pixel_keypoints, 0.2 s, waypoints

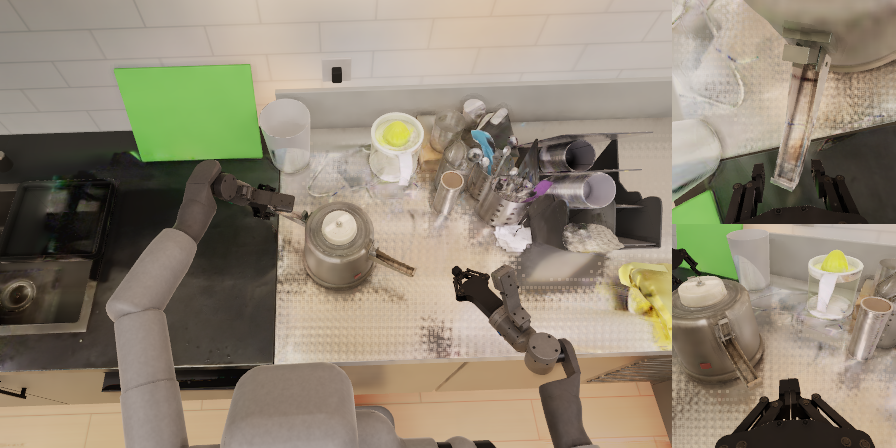R 279 108 1083, -51 -60 62, 85 -47 24, 0. L -173 -52 1272, 38 15 91, -20 98 -7, 46. Camera 1222, -1 -47 -88

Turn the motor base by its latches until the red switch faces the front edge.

R656622500615572500622566500 L415440508435464512441434507
